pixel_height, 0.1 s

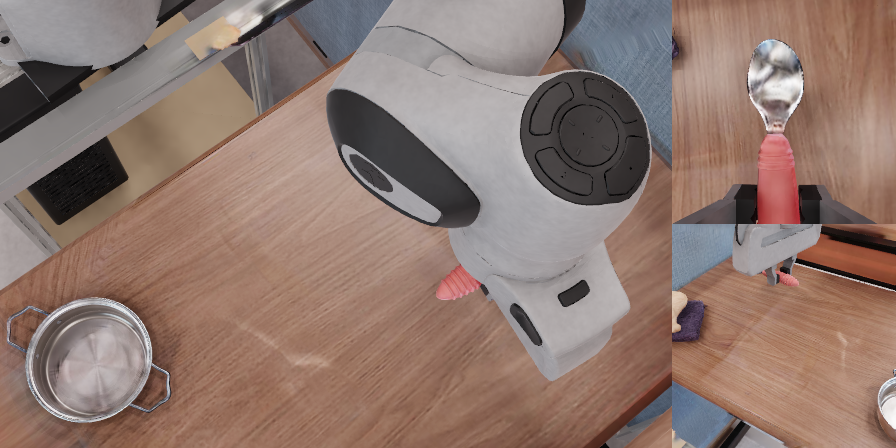R 115 716 215, -4 100 6, 51 7 -86, 22. Camera 780, 0 94 33, 100 0 0

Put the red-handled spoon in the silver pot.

R485267066500500500478
